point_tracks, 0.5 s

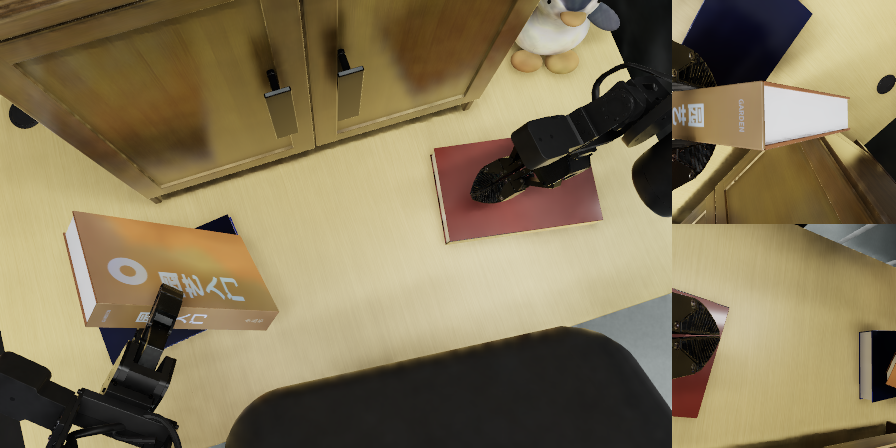R 212 -46 852, -51 37 77, -40 -90 17, 0. L -215 102 721, -3 -51 86, 53 -74 -42, 37. Camera 969, 0 -18 -98
0: (547.0, 154.2, 0.759)
1: (484.6, 198.5, 0.850)
2: (478.6, 186.2, 0.854)
10: (136.3, 379.3, 0.618)
11: (171.0, 291.2, 0.709)
12: (152.5, 322.4, 0.733)

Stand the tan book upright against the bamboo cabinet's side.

0: (546.8, 154.2, 0.759)
1: (484.5, 198.5, 0.850)
2: (478.4, 186.3, 0.854)
10: (115.4, 401.0, 0.624)
11: (133.5, 315.2, 0.716)
12: (121.1, 322.9, 0.720)
